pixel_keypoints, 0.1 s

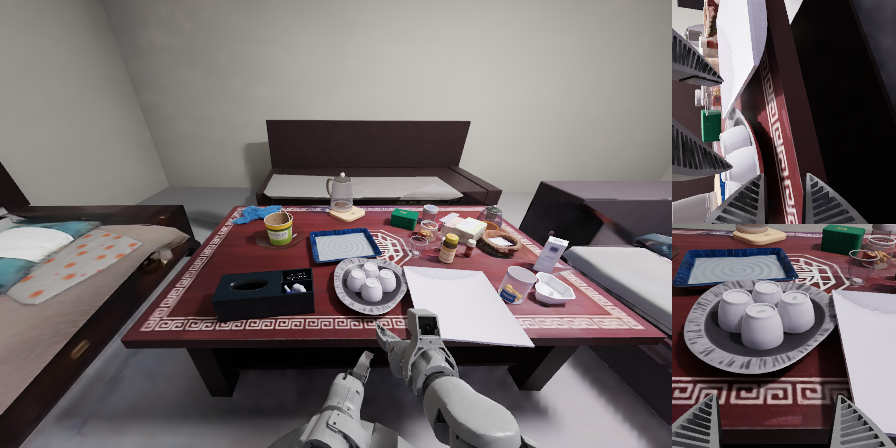R 154 264 579, 0 8 100, 100 1 0, 86. L 72 329 541, 38 -4 92, -19 97 12, 28. Base. Camera 624, 1 -87 -50

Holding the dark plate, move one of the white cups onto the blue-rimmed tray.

R576689500538655500582655500 L514765500528719499532696501 B509502500
